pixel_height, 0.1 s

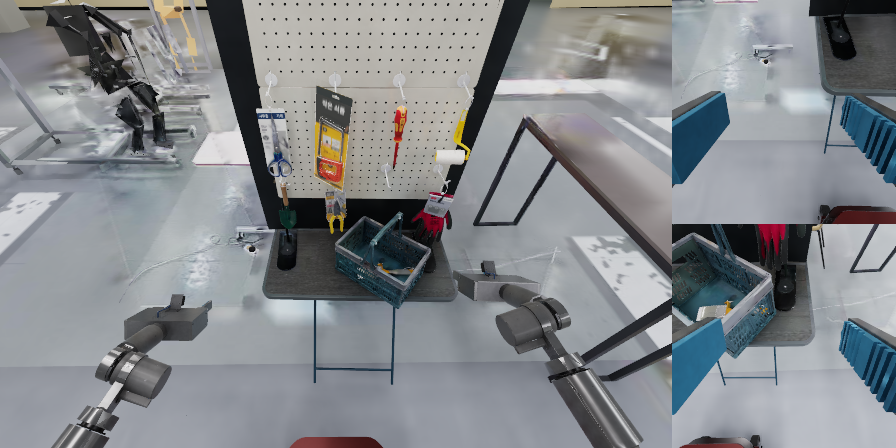R 370 663 460, 0 68 73, 100 3 -2, 74. L -389 716 400, -4 67 74, 100 4 1, 74. Base. Camera 968, 0 71 71, 100 0 0

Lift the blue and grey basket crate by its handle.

R472276304500500500500 L193306252500500500500 B509496500
